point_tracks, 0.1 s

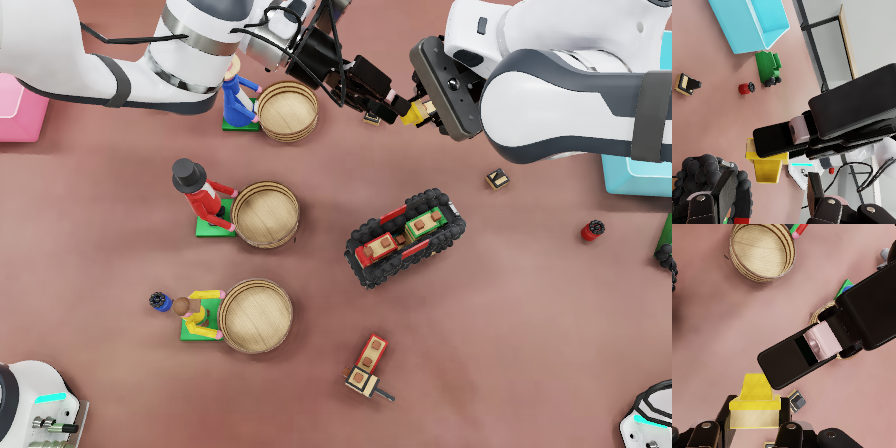R 125 -168 750, -42 13 90, -49 -87 -10, 31. L 87 -164 742, 85 49 19, 20 2 -98, 52. Camera 896, -2 -36 -93
0: (474.3, 78.6, 0.643)
1: (428.5, 125.6, 0.753)
2: (412.1, 94.6, 0.748)
10: (325.5, 67.0, 0.720)
11: (403.9, 106.7, 0.707)
12: (388.2, 116.4, 0.777)

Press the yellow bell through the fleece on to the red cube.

0: (474.2, 78.6, 0.643)
1: (423.6, 116.2, 0.752)
2: (417.2, 104.2, 0.749)
10: (334.4, 71.5, 0.728)
11: (413.2, 108.6, 0.712)
12: (397.5, 119.1, 0.783)
